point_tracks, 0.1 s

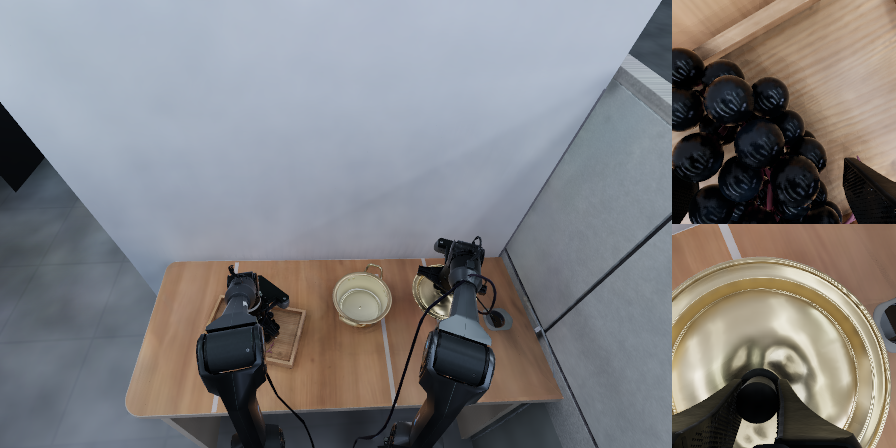R 288 170 931, 8 47 88, 93 27 -23, 22. L -214 282 959, -3 66 75, 80 47 -38, 91. Camera 952, 3 -66 -75
0: (455.5, 272.9, 0.825)
1: (437.5, 286.1, 0.936)
2: (453.7, 291.2, 0.926)
10: (250.5, 306.6, 0.868)
11: (272.1, 340.1, 0.938)
12: (242.9, 316.1, 0.980)

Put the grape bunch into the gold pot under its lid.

0: (459.6, 271.7, 0.821)
1: (444.5, 286.8, 0.929)
2: (452.1, 289.4, 0.924)
10: (251.3, 307.6, 0.874)
11: (272.2, 341.4, 0.942)
12: (243.6, 317.0, 0.986)
